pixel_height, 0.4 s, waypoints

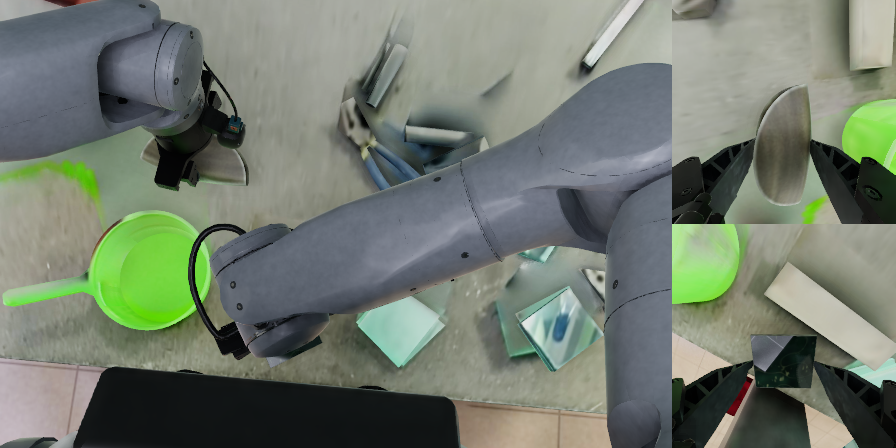R -62 862 45, -1 100 -7, 90 4 43, 69. L -171 858 258, 4 100 -5, -24 -3 -97, 57. Camera 903, 0 98 19, 100 0 0

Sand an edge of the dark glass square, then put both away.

R304299069513474515459 L220161079503494480459
